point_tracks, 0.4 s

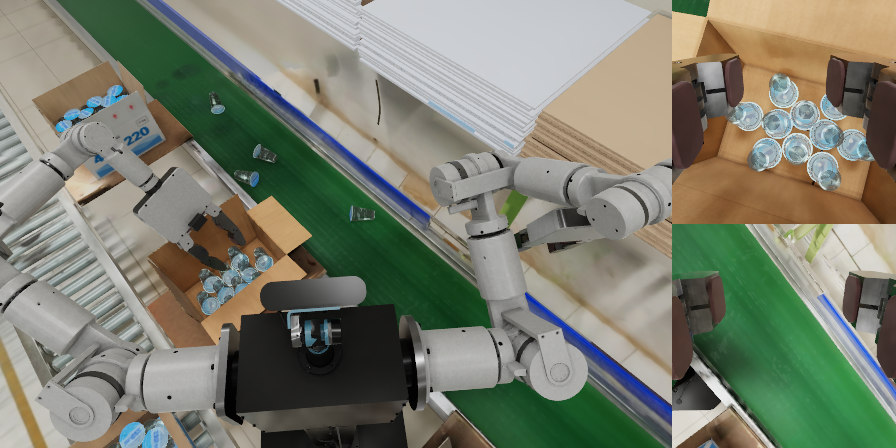R 467 58 993, 1 26 97, 100 -4 0, 101. L -300 85 1163, 48 60 64, -54 77 -32, 77. Camera 1313, -2 -54 -84
0: (553.9, 236.4, 0.877)
1: (504.0, 248.9, 0.992)
2: (553.8, 246.8, 0.993)
10: (201.1, 228.9, 1.087)
11: (219.4, 267.9, 1.148)
12: (241.0, 240.5, 1.179)

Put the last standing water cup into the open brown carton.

done
